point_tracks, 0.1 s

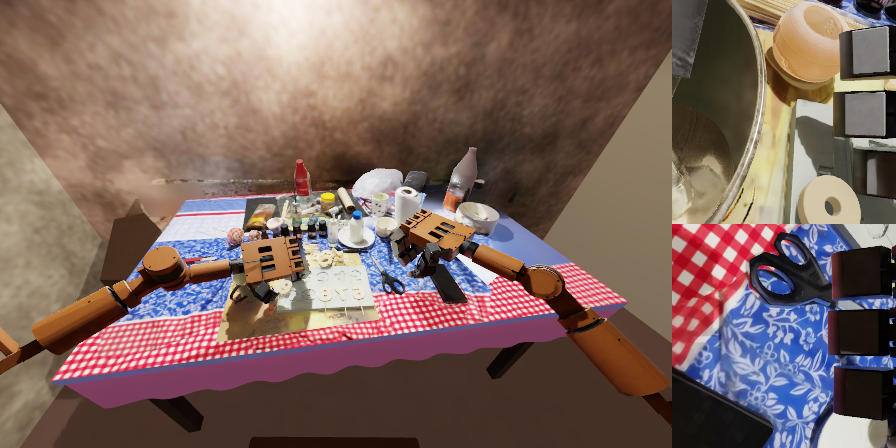R 231 134 702, 2 90 45, -21 44 -87, 42, tips -133 -54 130, -143 -102 130, -120 -130 128, -97 -155 115. L -183 199 760, -34 58 74, 37 -64 67, 47, tips -132 58 131, -150 121 126, -116 139 127, -91 163 116. Base. Camera 637, 1 -82 -57
0: (416.7, 233.5, 0.648)
1: (410.4, 261.8, 0.729)
2: (412.0, 274.2, 0.674)
3: (-0.133, -0.054, 0.130)
4: (-0.143, -0.102, 0.130)
5: (-0.120, -0.130, 0.128)
6: (-0.097, -0.155, 0.115)
10: (287.7, 268.0, 0.671)
11: (286.3, 275.8, 0.783)
12: (275.6, 292.3, 0.737)
13: (-0.132, 0.058, 0.131)
14: (-0.150, 0.121, 0.126)
15: (-0.116, 0.139, 0.127)
16: (-0.091, 0.163, 0.116)
base: (0.000, 0.000, 0.000)

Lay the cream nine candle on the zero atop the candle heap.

0: (416.7, 233.6, 0.648)
1: (410.4, 261.9, 0.728)
2: (412.0, 274.1, 0.675)
4: (-0.142, -0.102, 0.130)
5: (-0.119, -0.129, 0.128)
6: (-0.096, -0.154, 0.114)
10: (287.5, 266.4, 0.666)
11: (286.2, 274.7, 0.777)
12: (275.4, 291.1, 0.732)
16: (-0.092, 0.164, 0.116)
